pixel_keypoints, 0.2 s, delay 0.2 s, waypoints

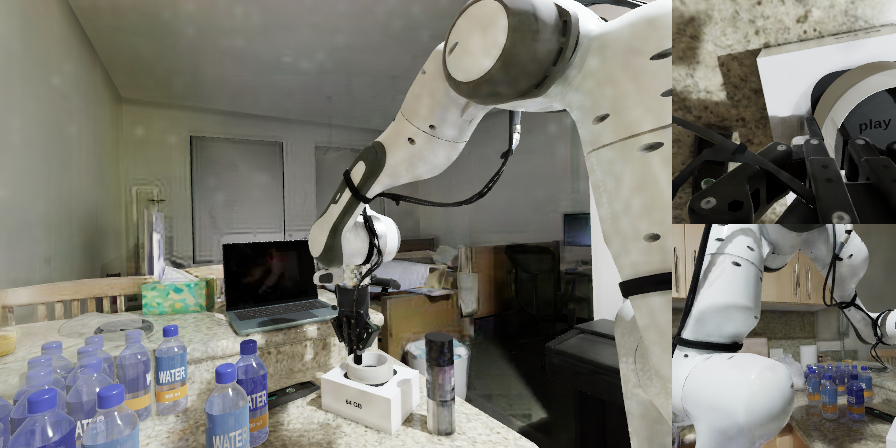R 43 301 730, 3 100 0, 70 -2 -72, 13. Camera 386, -3 -100 1

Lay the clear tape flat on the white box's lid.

R517620500508694518531707480
